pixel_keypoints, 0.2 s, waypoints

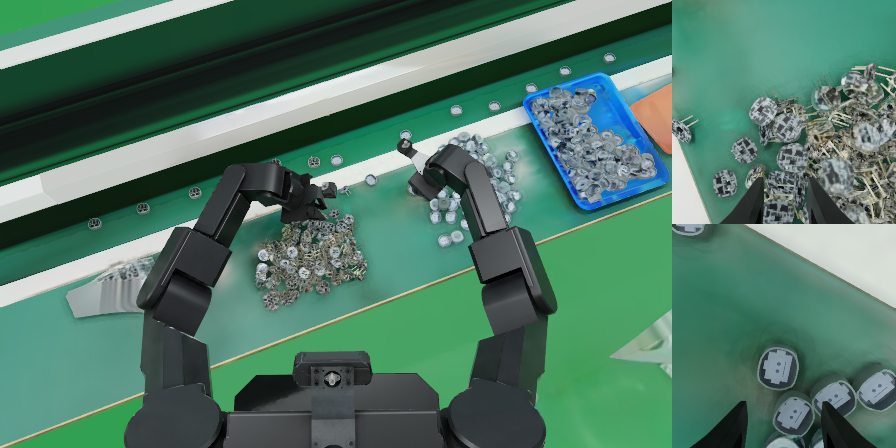R 202 -90 1293, -17 20 97, 66 -70 26, 39. L -33 -25 1210, 59 33 74, -9 93 -35, 23. Camera 1226, 0 -35 -94

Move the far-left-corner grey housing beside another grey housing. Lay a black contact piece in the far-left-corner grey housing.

R601421500577454501590432499 L451456507486497507488474505
